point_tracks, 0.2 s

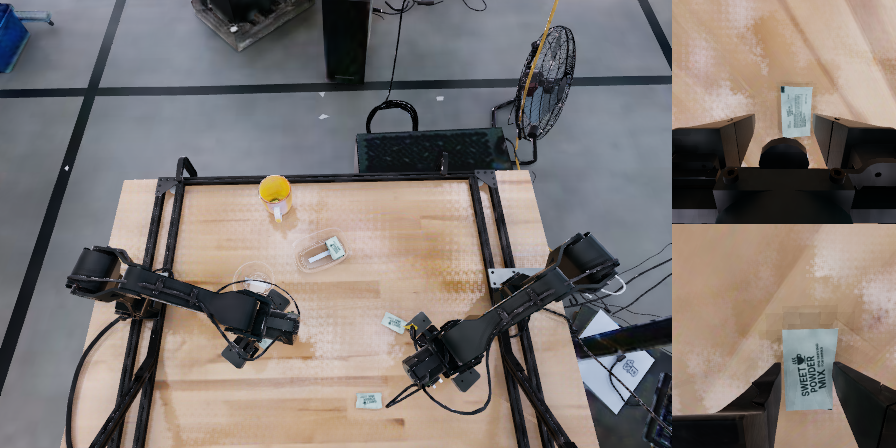R 235 306 910, 2 40 92, -63 -70 32, 33. L -175 262 927, 0 40 92, -58 75 -33, 52. Camera 996, -1 -40 -91
0: (447.0, 347.8, 0.800)
1: (442.9, 362.1, 0.902)
2: (426.9, 344.0, 0.919)
10: (253.4, 324.5, 0.817)
11: (253.8, 345.3, 0.915)
12: (272.7, 320.3, 0.939)

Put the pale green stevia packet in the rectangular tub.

0: (447.0, 347.8, 0.800)
1: (442.2, 361.3, 0.903)
2: (427.6, 344.8, 0.918)
10: (246.6, 327.3, 0.819)
11: (247.6, 348.3, 0.916)
12: (266.0, 322.8, 0.941)
